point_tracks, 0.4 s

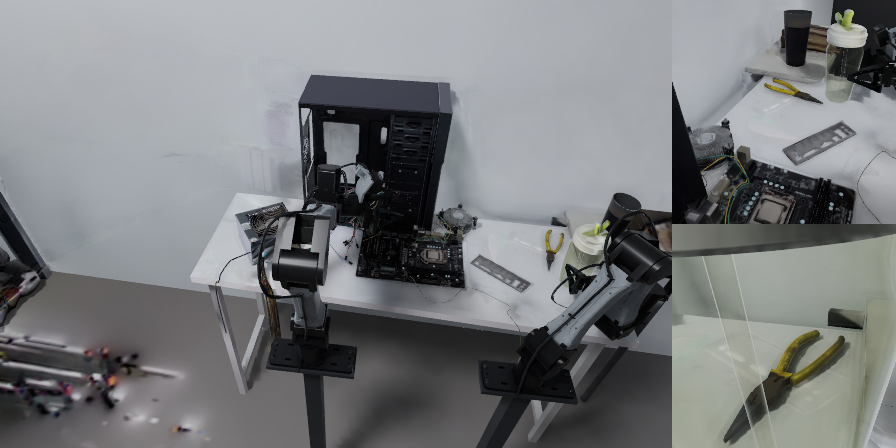R 675 116 1211, -16 -61 78, 99 -8 14, 97. L 142 -49 1145, 97 -3 25, 21 64 -74, 97. Camera 979, 0 -74 -67
0: (614.4, 300.0, 1.118)
1: (566.2, 269.0, 1.203)
2: (605.7, 265.0, 1.219)
10: (346.4, 205.6, 1.115)
11: (398.8, 219.3, 1.102)
12: (385.0, 191.4, 1.188)

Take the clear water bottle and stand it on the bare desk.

0: (627.0, 309.2, 1.048)
1: (579.5, 273.8, 1.144)
2: (625.3, 274.7, 1.146)
10: (346.5, 205.5, 1.115)
11: (398.9, 219.4, 1.101)
12: (385.0, 191.1, 1.188)
